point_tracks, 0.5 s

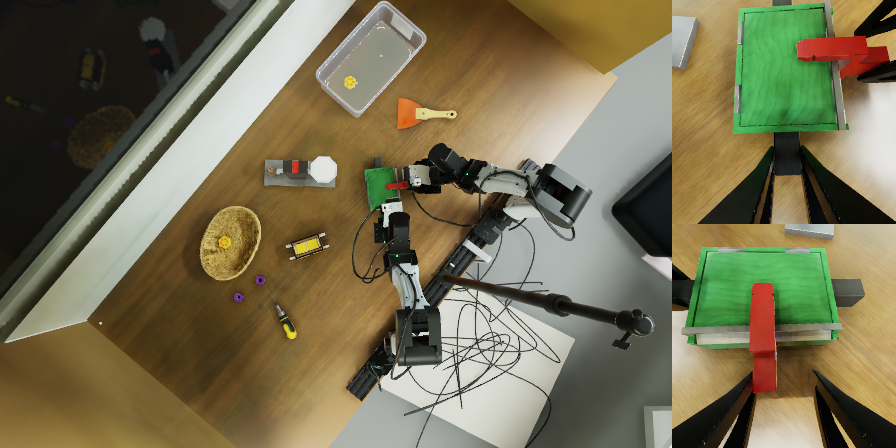R 225 -134 1402, -65 6 76, -8 -100 1, 50. L 151 -22 1391, -11 -52 85, 99 -11 6, 22. Camera 1424, 0 -6 -100
0: (442.4, 174.3, 1.311)
1: (411.0, 191.5, 1.401)
2: (409.0, 168.8, 1.402)
10: (394.3, 238.5, 1.289)
11: (392.7, 215.9, 1.392)
12: (378.9, 217.5, 1.390)

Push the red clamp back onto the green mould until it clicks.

0: (452.8, 171.9, 1.249)
1: (416.8, 190.4, 1.331)
2: (413.7, 166.5, 1.329)
10: (398.8, 238.2, 1.284)
11: (399.4, 215.2, 1.388)
12: (377.3, 217.4, 1.380)
